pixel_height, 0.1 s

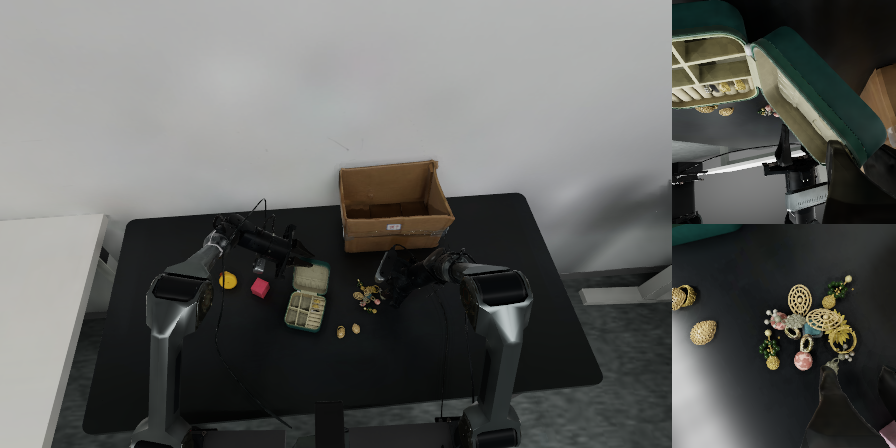R 150 1012 461, -43 89 15, 41 4 91, 34. L -65 940 508, 78 62 -2, 16 -18 97, 18. Camera 1050, 1 83 55, 100 -1 0

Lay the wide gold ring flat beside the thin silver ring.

R387287042501499501501 L308260110500500500499
